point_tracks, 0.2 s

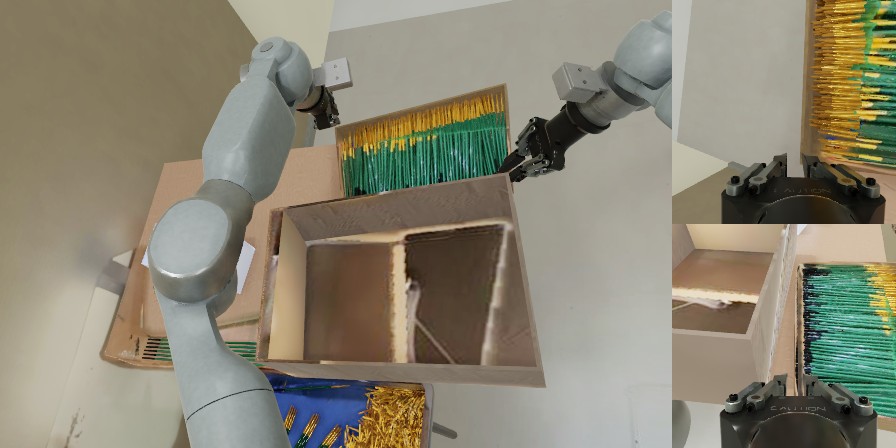R 282 -79 868, -40 43 81, -7 -89 44, 18. L 2 -220 1065, 29 4 95, 18 98 -10, 18. Camera 858, -38 -42 -83
0: (555.2, 137.2, 0.771)
1: (504.8, 187.3, 0.860)
2: (500.0, 168.0, 0.877)
10: (318.0, 102.7, 0.950)
11: (338.6, 127.0, 1.063)
12: (335.3, 109.5, 1.067)

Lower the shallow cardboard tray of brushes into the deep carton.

0: (549.2, 138.3, 0.780)
1: (499.8, 187.5, 0.869)
2: (495.1, 168.3, 0.886)
10: (319.3, 102.8, 0.956)
11: (338.2, 127.0, 1.069)
12: (335.1, 109.7, 1.073)
